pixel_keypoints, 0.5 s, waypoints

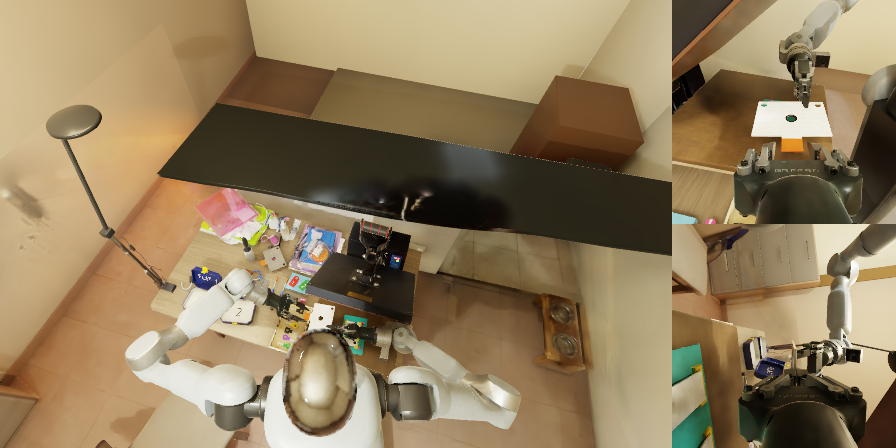R -30 401 1261, -98 -13 12, -1 -66 -75, 3. L -119 362 1288, 82 48 32, -18 74 -65, 46. Camera 1455, 1 -56 -83

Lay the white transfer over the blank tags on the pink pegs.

R523661500492654497492653504 L444618500469643508471630494
